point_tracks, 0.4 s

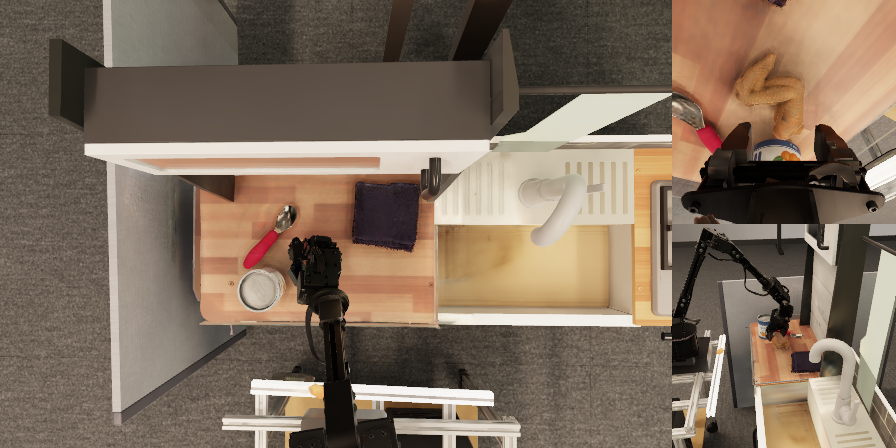R -47 74 873, -20 19 96, 50 87 -6, 50. Camera 911, -6 -2 -100
0: (319.2, 261.7, 0.758)
1: (295.0, 251.6, 0.876)
2: (316.9, 290.2, 0.871)

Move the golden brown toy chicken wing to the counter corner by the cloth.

0: (319.9, 261.1, 0.769)
1: (296.2, 250.6, 0.886)
2: (317.7, 289.0, 0.882)
